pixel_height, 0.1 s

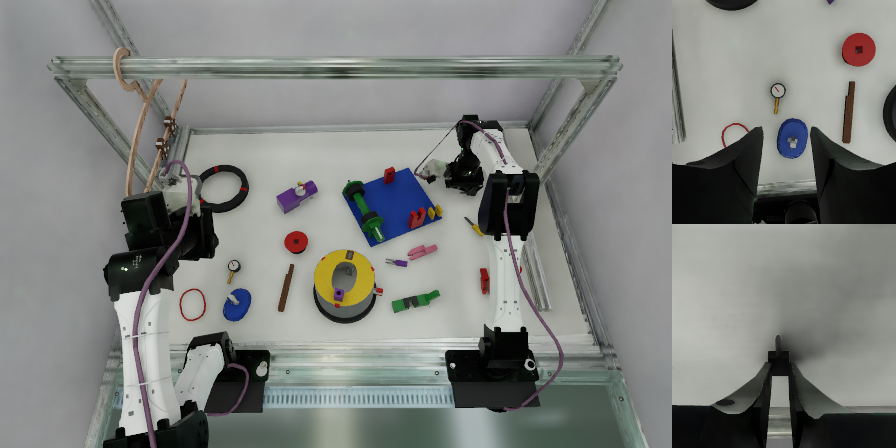R 360 956 665, 0 100 0, 5 0 100, 15. L -299 701 383, 7 68 73, 100 -1 -8, 38. Camera 969, -3 86 51, 100 4 0

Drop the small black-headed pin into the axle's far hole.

R470190022499500500485 L205238267500500500501
